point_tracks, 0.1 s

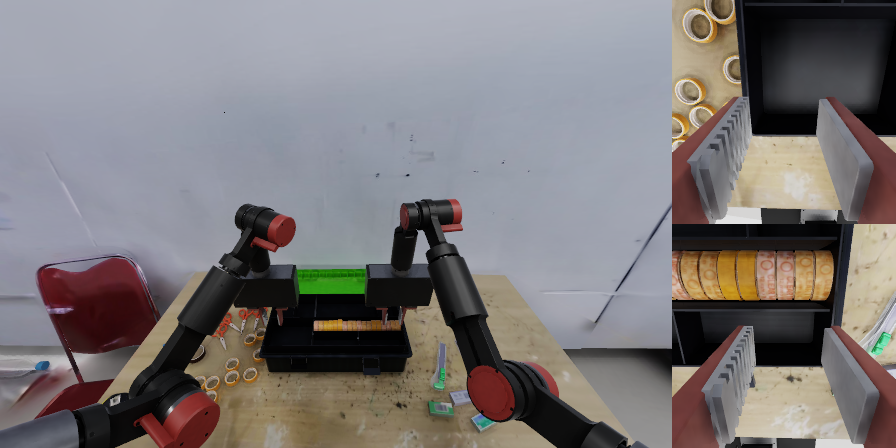R 137 229 659, 2 83 56, 100 -1 -1, 32. L -153 231 659, 2 83 56, 100 -1 -1, 30. Base. Head 0 30. Camera 682, -2 -87 -49
0: (398.1, 283.6, 0.592)
1: (381.8, 318.6, 0.659)
2: (403.4, 318.5, 0.659)
10: (264.6, 284.6, 0.591)
11: (283.1, 319.2, 0.658)
12: (262.4, 319.4, 0.659)
base: (0.000, 0.000, 0.000)
head: (0.000, 0.524)

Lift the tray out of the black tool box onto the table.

0: (398.1, 283.6, 0.592)
1: (382.2, 318.7, 0.659)
2: (403.0, 318.6, 0.659)
10: (264.6, 284.5, 0.591)
11: (283.0, 319.2, 0.658)
12: (262.5, 319.3, 0.659)
base: (0.009, -0.004, 0.000)
